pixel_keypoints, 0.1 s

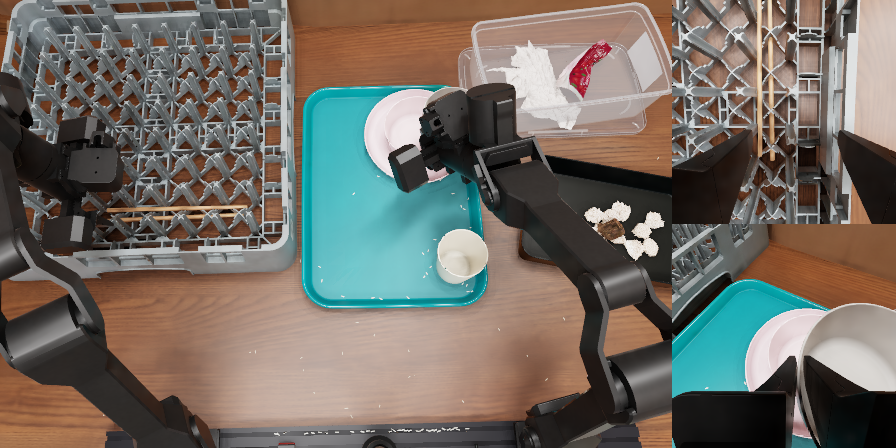R 139 -140 863, -36 -40 84, 87 -47 15, 4. L -329 -31 811, 27 32 91, 3 94 -34, 58. Camera 911, -2 -33 -94

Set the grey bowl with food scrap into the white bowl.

R608382524564360525573349522 L213417500270508499276429501
